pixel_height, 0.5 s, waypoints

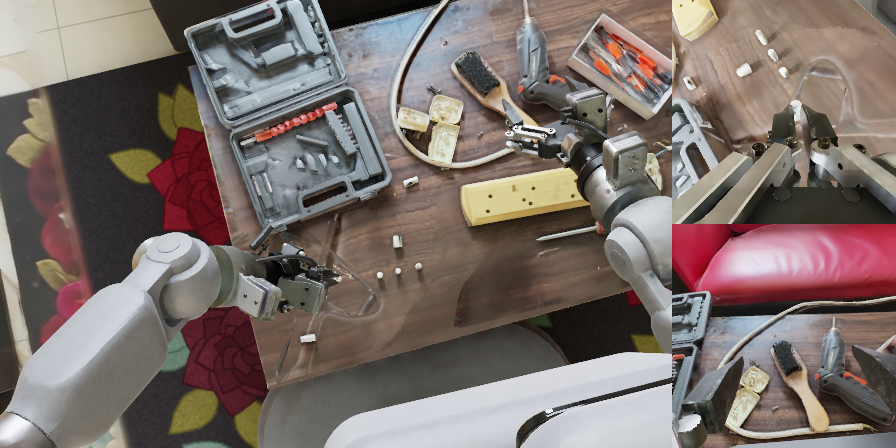R 268 1079 334, -28 59 76, 94 0 35, 88. L 1 1207 94, 63 78 6, -29 31 -91, 8. Camera 1274, 0 99 14, 100 0 0

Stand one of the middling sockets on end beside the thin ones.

L350279061481474471492
